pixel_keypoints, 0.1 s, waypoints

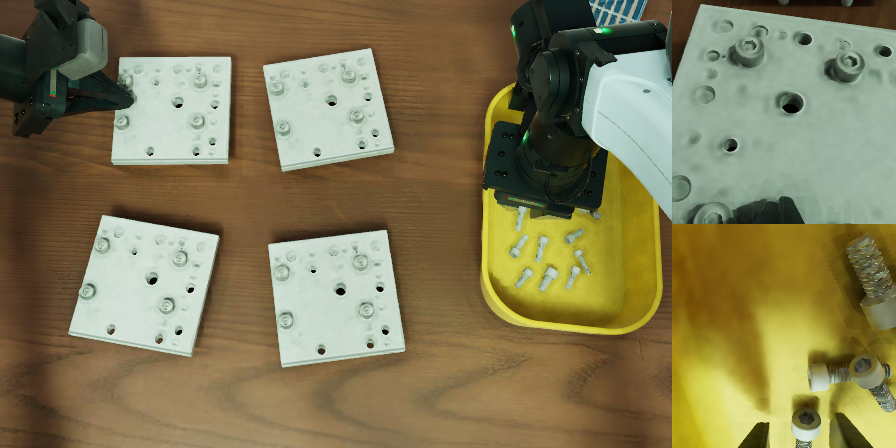R 187 -22 730, -3 37 93, 97 23 -6, 20. L -218 -124 731, 76 15 63, 11 93 -35, 0. Camera 712, 2 -30 -95

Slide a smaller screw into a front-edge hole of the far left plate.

R720387515664466513709480511 L156266498283328500283302500
